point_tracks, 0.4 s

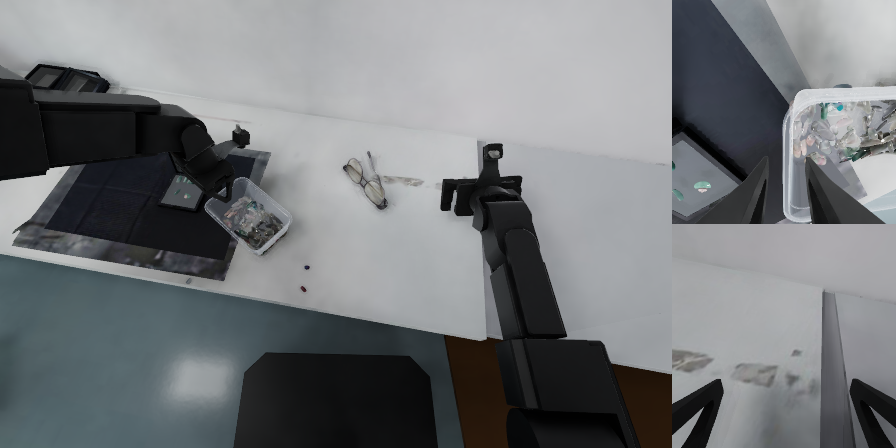R 289 -87 642, 9 -46 88, 99 -3 -12, 99. L -240 -63 630, 7 55 83, 74 52 -41, 29. Base. Camera 580, 2 -47 -88
0: (491.2, 206.6, 0.536)
1: (442.0, 184.9, 0.649)
2: (499.8, 182.4, 0.635)
10: (195.6, 151.3, 0.530)
11: (228.9, 199.7, 0.620)
12: (215.4, 188.6, 0.640)
base: (0.000, 0.000, 0.000)

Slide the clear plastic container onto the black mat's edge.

0: (491.2, 206.6, 0.536)
1: (441.9, 184.9, 0.649)
2: (499.7, 182.4, 0.635)
10: (175.5, 129.8, 0.482)
11: (214.7, 185.4, 0.573)
12: (199.6, 173.5, 0.593)
base: (0.000, 0.000, -0.001)
